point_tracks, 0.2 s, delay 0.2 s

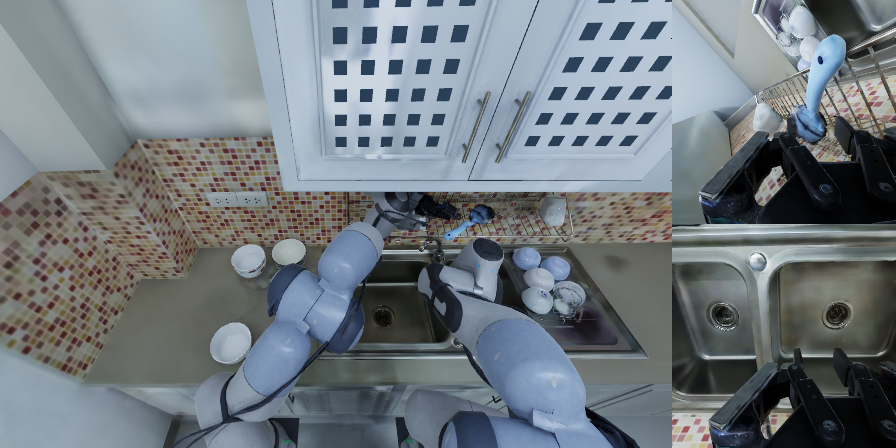R 365 243 953, 2 54 84, -100 1 2, 38. L 407 -25 988, 90 31 29, -32 5 94, 46. Camera 1077, -2 -69 -72
0: (456.4, 283.3, 0.852)
1: (453.2, 296.2, 0.952)
2: (435.9, 296.4, 0.953)
10: (425.0, 205.4, 0.953)
11: (446.3, 217.5, 1.019)
12: (459.9, 216.1, 0.957)

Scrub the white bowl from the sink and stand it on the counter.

0: (456.4, 283.4, 0.852)
1: (453.2, 296.2, 0.952)
2: (435.9, 296.4, 0.953)
10: (424.8, 213.9, 0.923)
11: (446.8, 226.4, 0.989)
12: (460.7, 225.4, 0.927)
